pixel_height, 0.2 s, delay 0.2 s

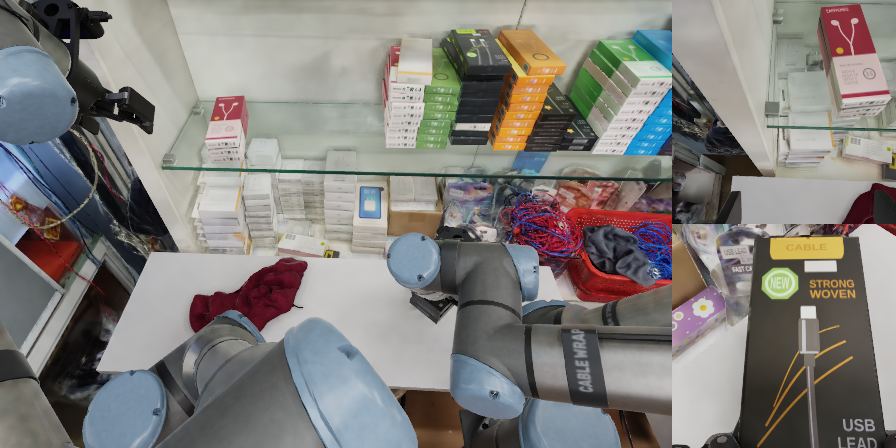R 218 673 404, 38 85 36, 68 0 -73, 69. L -355 339 510, 1 86 51, 100 0 -2, 88. Camera 773, -1 75 66, 100 2 0

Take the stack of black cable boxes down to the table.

R457304034500504500461
